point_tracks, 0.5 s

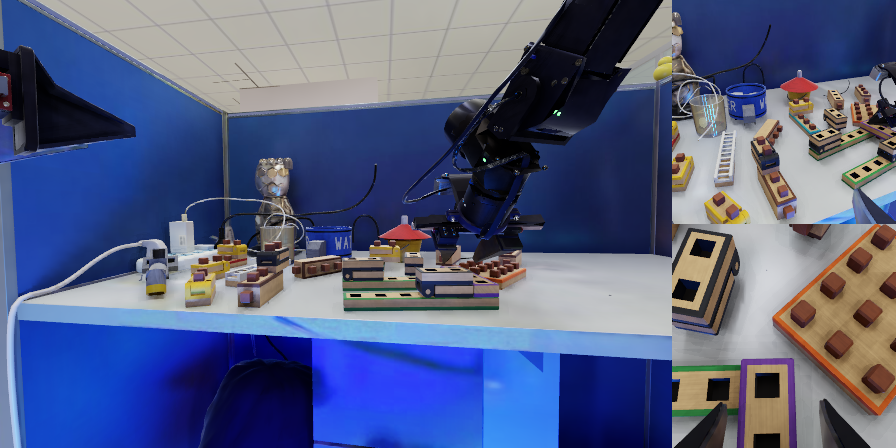R 189 51 466, 1 67 74, 100 -1 -1, 45. L -212 -77 270, 54 -5 84, 84 2 -54, 88. Camera 124, -1 -100 -4
0: (489.5, 200.1, 0.377)
1: (439.6, 258.0, 0.467)
2: (483.0, 257.8, 0.466)
10: (-171.3, 92.8, 0.169)
11: (121.5, 125.6, 0.241)
12: (69.5, 142.9, 0.299)

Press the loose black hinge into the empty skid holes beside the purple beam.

0: (456.4, 148.9, 0.412)
1: (419.6, 220.6, 0.487)
2: (462.4, 221.0, 0.482)
10: (-171.4, 92.9, 0.169)
11: (121.5, 125.6, 0.241)
12: (69.4, 142.8, 0.299)
